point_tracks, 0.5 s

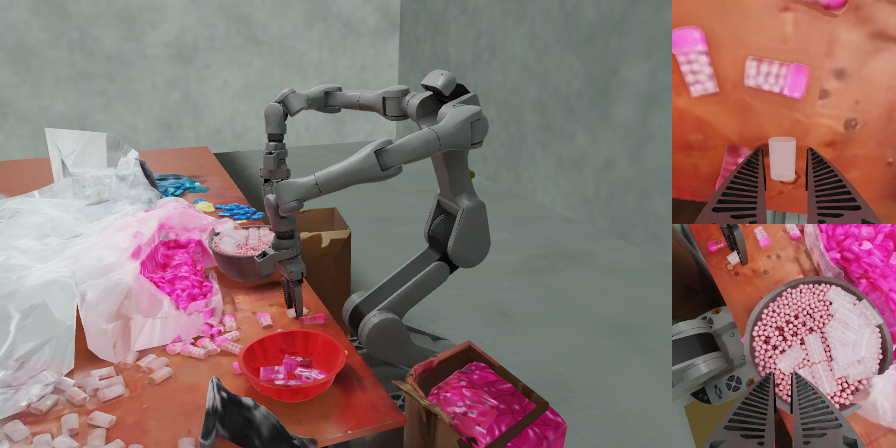R -213 -41 2056, -3 99 11, -99 -4 12, 21. L -124 253 1783, 8 92 39, -49 -30 82, 55. Camera 869, 0 -94 -34
0: (274.8, 177.3, 2.043)
1: (280.0, 212.5, 2.053)
2: (268.3, 212.0, 2.058)
10: (289.8, 272.9, 1.737)
11: (289.0, 303.4, 1.814)
12: (299.9, 313.8, 1.753)

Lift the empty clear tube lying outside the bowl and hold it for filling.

0: (274.9, 177.3, 2.043)
1: (280.0, 212.4, 2.053)
2: (268.4, 211.9, 2.058)
10: (290.1, 273.8, 1.736)
11: (289.3, 304.4, 1.812)
12: (300.2, 314.7, 1.751)
